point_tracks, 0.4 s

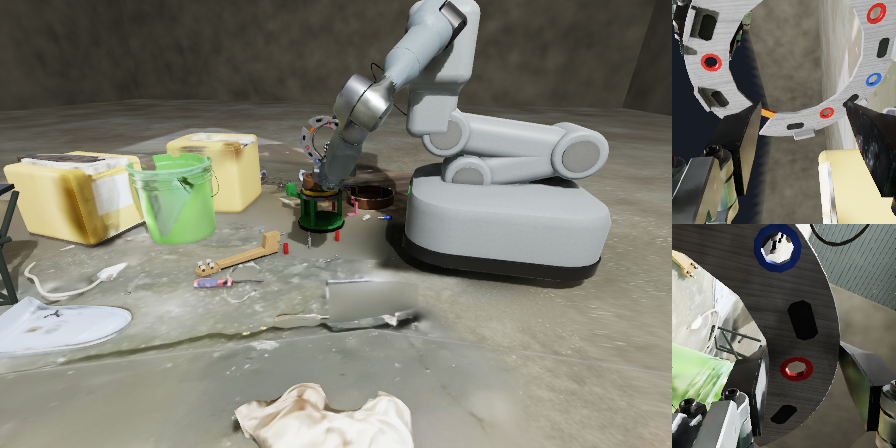R -14 -421 1423, -47 47 -75, 31 -70 -64, 41. L -35 -293 1361, -7 -46 88, -12 88 45, 50. Camera 603, 0 -92 -40
0: (345.6, 115.8, 1.512)
1: (330.4, 129.1, 1.443)
2: (334.9, 115.9, 1.403)
10: (328.7, 159.3, 1.255)
11: (326.1, 158.7, 1.377)
12: (328.1, 141.6, 1.345)

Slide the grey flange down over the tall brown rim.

0: (349.6, 104.3, 1.456)
1: (337.0, 106.3, 1.357)
2: (339.1, 101.5, 1.347)
10: (328.7, 159.2, 1.255)
11: (326.1, 158.7, 1.377)
12: (328.1, 141.6, 1.345)
